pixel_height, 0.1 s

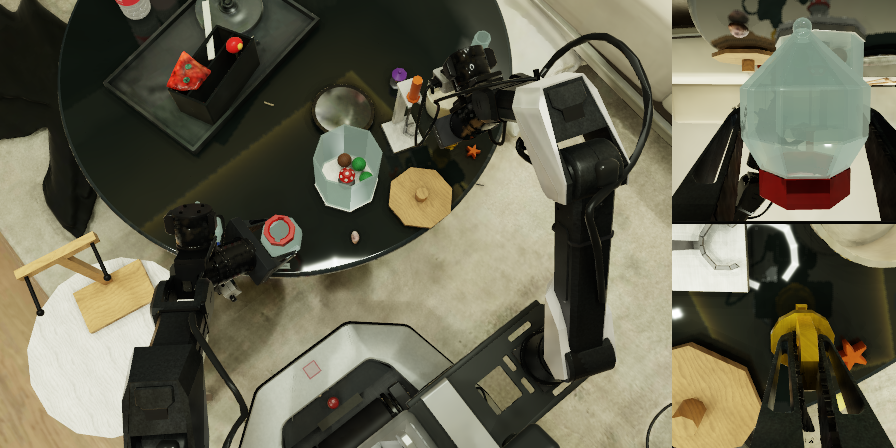R 216 931 459, -11 96 24, 93 1 38, 8. L -95 896 247, 65 58 49, -61 1 79, 66. Camera 992, 0 96 29, 100 0 0

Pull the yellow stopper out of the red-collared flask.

R451134049499500499492 L280237097500500500486
